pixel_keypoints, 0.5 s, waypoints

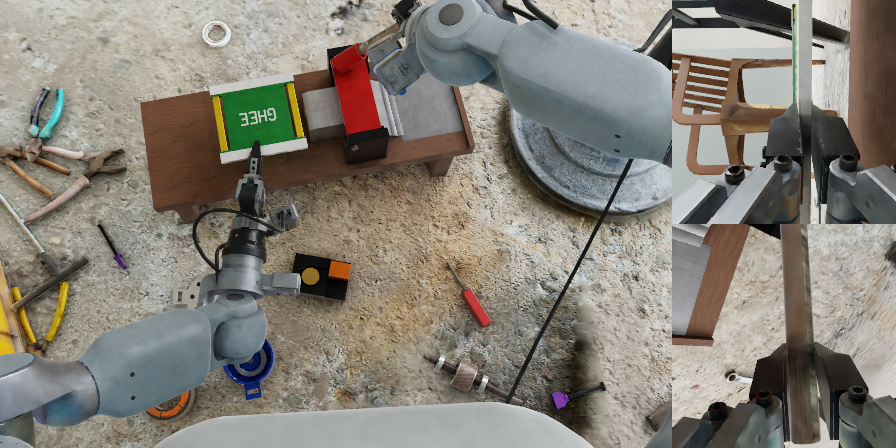R 104 -302 1005, -10 -35 93, -58 -74 -34, 15. L -127 -124 1077, 7 -95 31, -1 31 95, 6. Camera 1197, 0 -29 -96

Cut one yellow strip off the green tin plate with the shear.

R586212500572211497565194502 L434482502442382498441374503
